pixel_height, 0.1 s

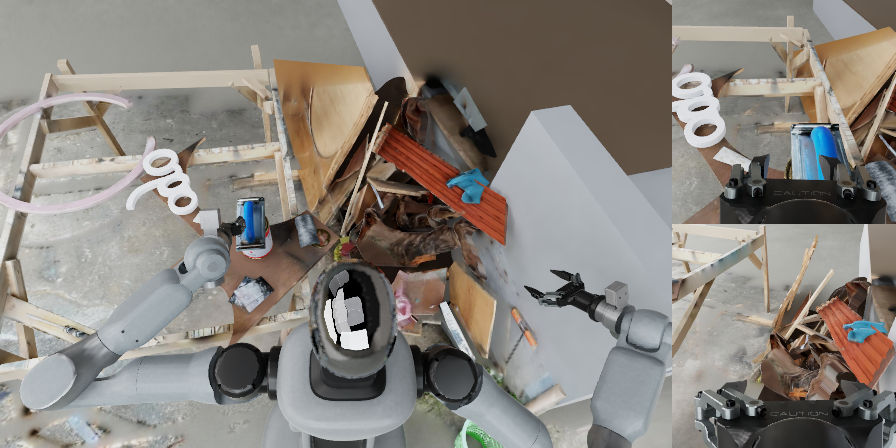R 600 1034 491, -40 58 71, 87 0 49, 101. L -278 964 636, -7 63 78, 100 0 9, 56. Camera 1190, 2 84 54, 100 -2 0

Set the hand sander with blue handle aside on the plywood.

L246219219498497500499
